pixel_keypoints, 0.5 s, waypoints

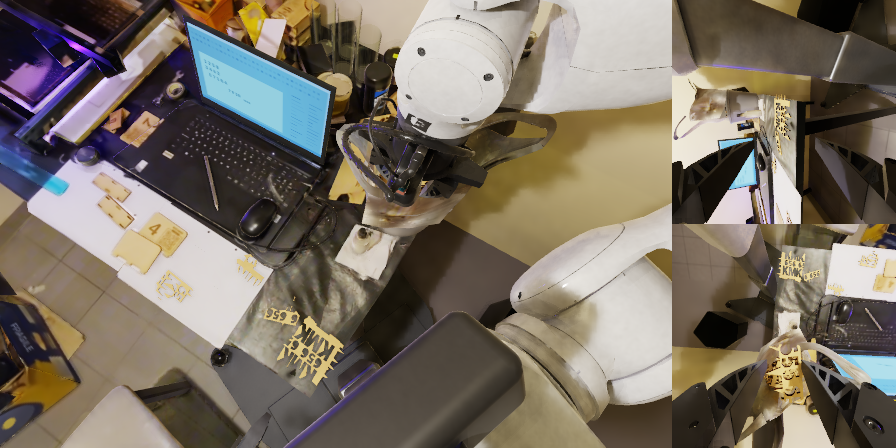R 99 -60 510, 0 31 95, -89 -43 15, 43. L -135 372 701, 49 -58 65, -23 63 74, 88. Camera 848, 0 -32 -95

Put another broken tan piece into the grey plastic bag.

R618279582608378564579352564 L383881500425809497430789503
